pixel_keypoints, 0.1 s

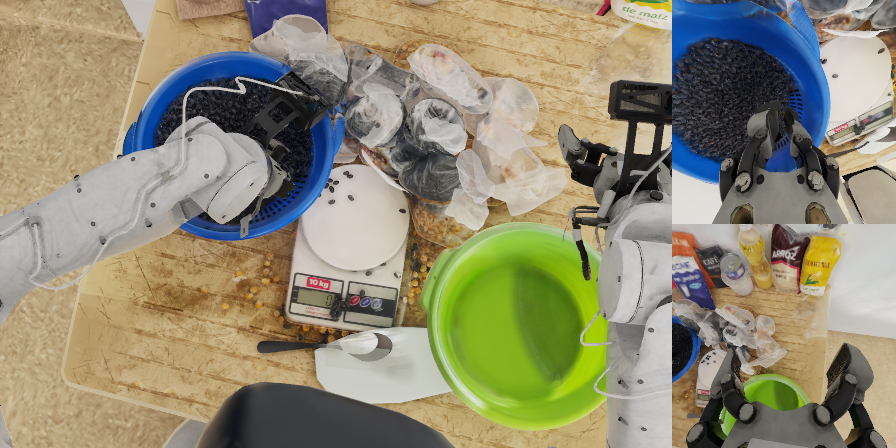R 316 -103 1012, 7 -66 75, 100 9 -2, 120. L -77 -75 1212, 23 -7 97, 73 67 -13, 5. Camera 1277, 0 -19 -98

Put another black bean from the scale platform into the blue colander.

L389422531424429528414415527
